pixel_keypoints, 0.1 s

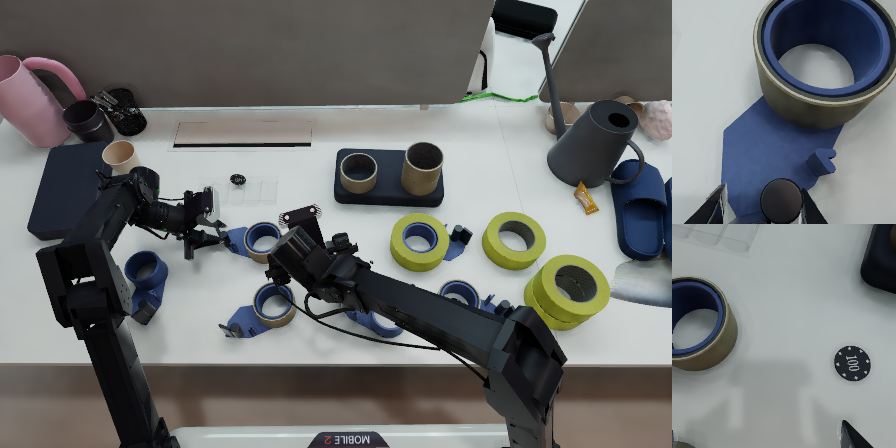R -57 53 815, -20 -19 96, 95 -27 15, 80. L -259 20 934, 70 25 67, 18 84 -51, 38. Camera 849, -2 -51 -86

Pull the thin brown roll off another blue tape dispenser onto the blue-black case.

R452576491417560487469531492 L333494503386523511384507494
